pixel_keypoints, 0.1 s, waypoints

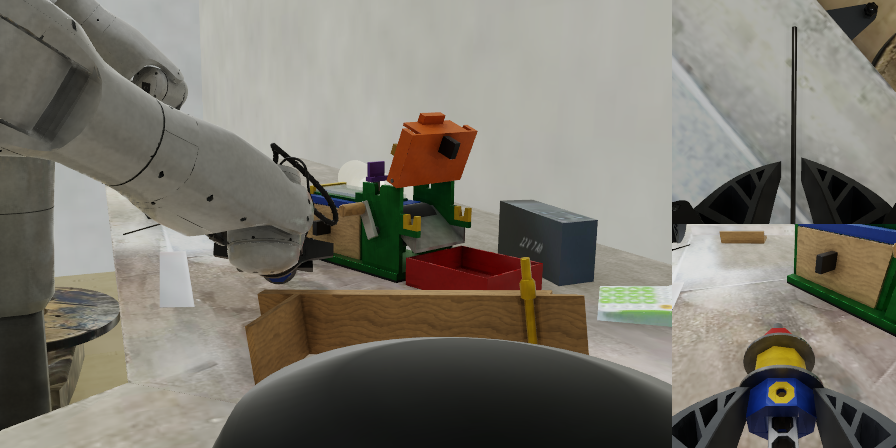R -80 60 984, -2 24 97, 100 0 2, 36. L -378 -21 1490, -7 100 3, -92 -8 38, 23. Camera 294, 0 -98 -19

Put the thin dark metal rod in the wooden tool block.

R435538500427565500458565500 L321405498310490497324492499
